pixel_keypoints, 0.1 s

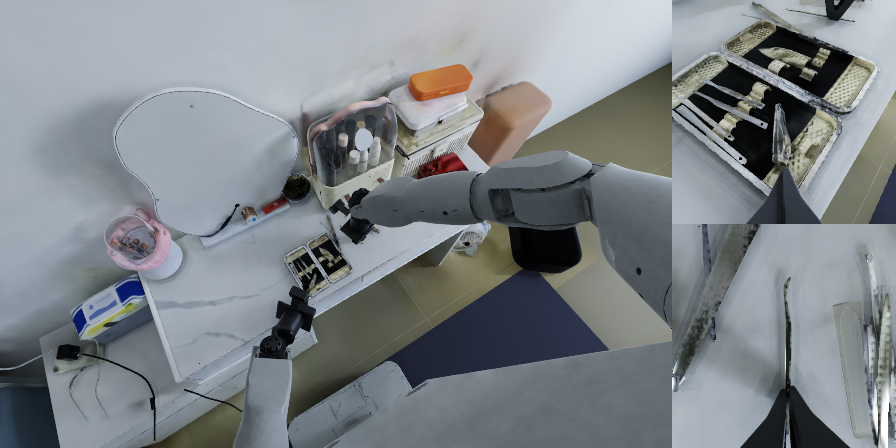R 64 40 1051, -5 44 89, 66 -65 36, 2. L -82 204 955, 34 -49 80, 92 34 -18, 0. Base. Head -28 62. Camera 966, 0 -46 -89

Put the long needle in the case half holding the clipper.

R526492502520519504522515501 L453651500475607500469603500 B500500499
